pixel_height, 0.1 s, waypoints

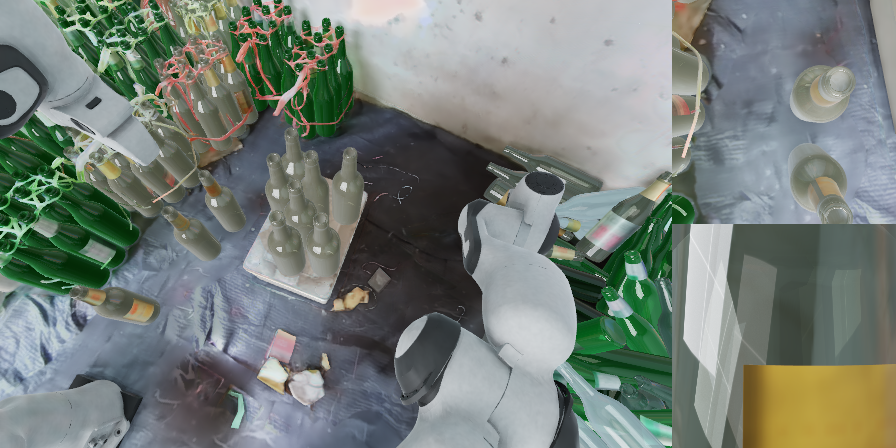R 479 805 312, 21 97 -7, 31 0 95, 66. L -383 461 355, -1 100 0, 87 0 -49, 51. Camera 866, 0 91 41, 100 0 0

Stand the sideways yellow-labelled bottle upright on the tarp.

R507241061500500499460 L125151405500500500501
